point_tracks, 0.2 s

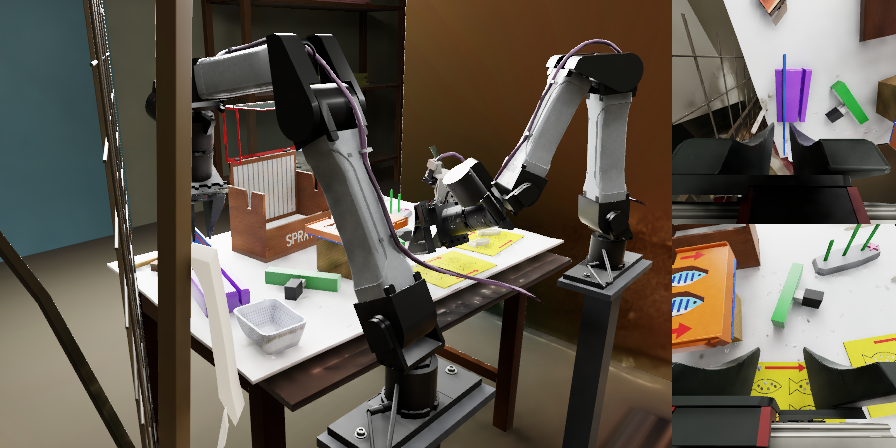R 178 44 1145, -61 17 77, 76 -16 64, 69. L -228 10 926, -15 81 57, 88 -15 45, 23. Camera 427, -1 -95 -31
0: (468.5, 236.4, 1.052)
1: (407.7, 249.6, 1.116)
2: (436.1, 241.6, 1.173)
10: (201.0, 168.0, 0.858)
11: (212.6, 228.1, 0.936)
12: (186.9, 232.2, 0.917)

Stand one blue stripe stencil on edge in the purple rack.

0: (469.5, 243.6, 1.056)
1: (410.1, 259.1, 1.122)
2: (438.6, 248.6, 1.178)
10: (201.0, 168.0, 0.858)
11: (212.5, 228.1, 0.936)
12: (186.6, 232.2, 0.916)
